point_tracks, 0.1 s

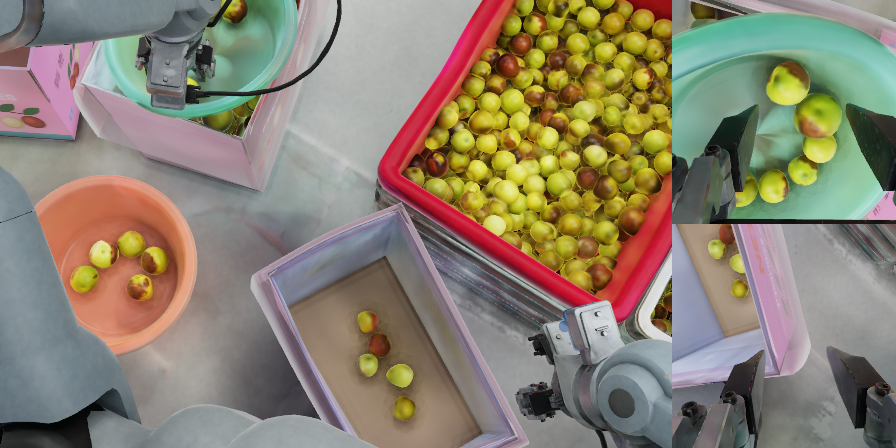R 246 211 1103, -14 20 97, 96 -23 18, 43. L -220 -203 1237, -15 14 98, -99 -9 -14, 56. Camera 1444, 0 -23 -97
0: (574.8, 393.4, 0.986)
1: (512.7, 402.1, 1.097)
2: (559.4, 388.6, 1.109)
10: (174.8, 48.0, 1.120)
11: (149.1, 73.7, 1.232)
12: (204.6, 80.1, 1.242)

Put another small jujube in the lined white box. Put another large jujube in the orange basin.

0: (579.7, 394.0, 0.985)
1: (516.7, 402.8, 1.096)
2: (564.4, 389.1, 1.108)
10: (178.5, 47.4, 1.125)
11: (152.6, 73.2, 1.237)
12: (208.2, 79.8, 1.248)
